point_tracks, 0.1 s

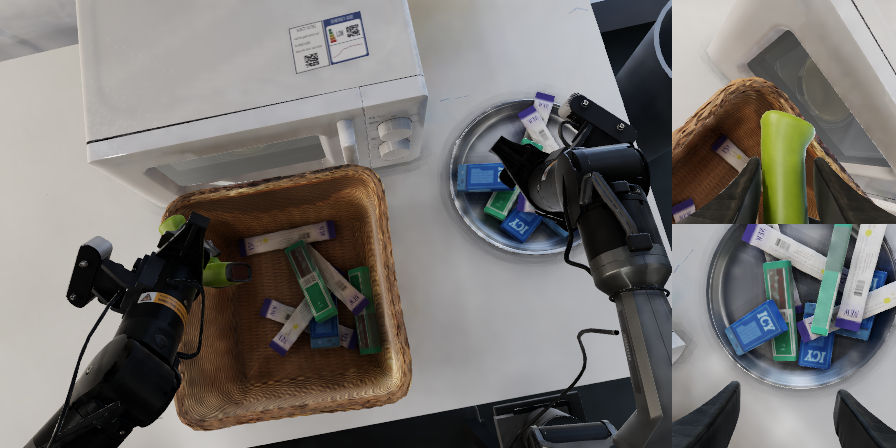R 256 -44 711, 10 -2 99, 78 62 -7, 59. L -178 23 663, -1 -50 86, 47 -77 -44, 31. Camera 889, -10 -21 -97
0: (567.0, 183.8, 0.592)
1: (512.9, 169.9, 0.714)
2: (563.0, 208.1, 0.709)
10: (158.6, 307.4, 0.559)
11: (193.4, 226.8, 0.652)
12: (178.2, 259.3, 0.674)

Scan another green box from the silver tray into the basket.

0: (587.8, 165.0, 0.613)
1: (536.6, 157.7, 0.736)
2: (585.1, 196.7, 0.726)
10: (158.4, 307.5, 0.559)
11: (188.6, 237.1, 0.658)
12: (182.7, 249.8, 0.667)
